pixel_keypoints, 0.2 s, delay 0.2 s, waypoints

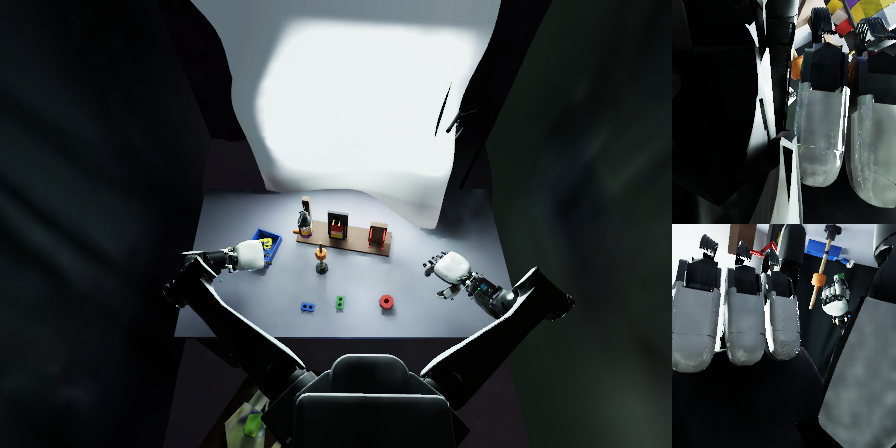R 319 191 1214, -66 54 52, 49 84 -25, 54, tips 42 116 75, 45 36 81, 22 79 11, 36 77 -2, 48 77 -19. L -291 128 1259, -7 43 90, 95 -25 20, 15, tips 21 -92 79, 21 -50 80, 16 -73 18, 32 -72 8, 49 -71 -4. Camera 1248, 0 -51 -86

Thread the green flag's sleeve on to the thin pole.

R628561500590571501605605499t500500500 L422541465431550473426552477i500500500
